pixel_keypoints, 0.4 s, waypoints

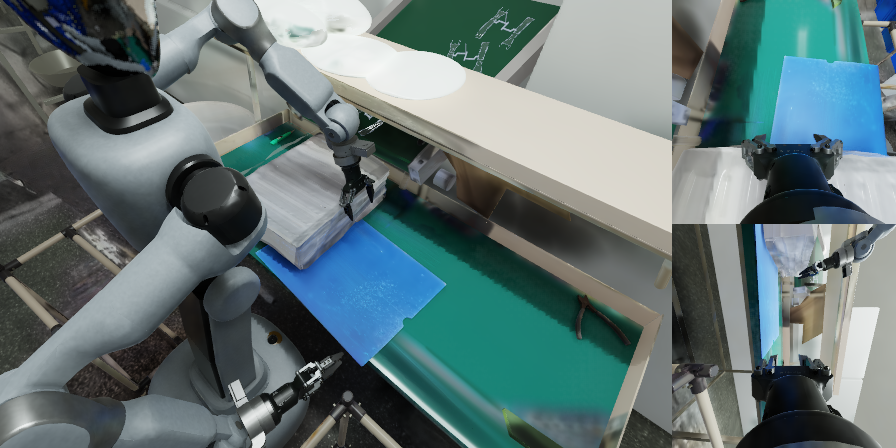R 5 320 832, 79 -39 47, 8 -70 -71, 45. L 84 -38 1104, 26 79 56, -63 57 -52, 102. Camera 912, 1 -67 -75

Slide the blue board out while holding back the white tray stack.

R471749596511714576511700584 L518433500515499501538466500
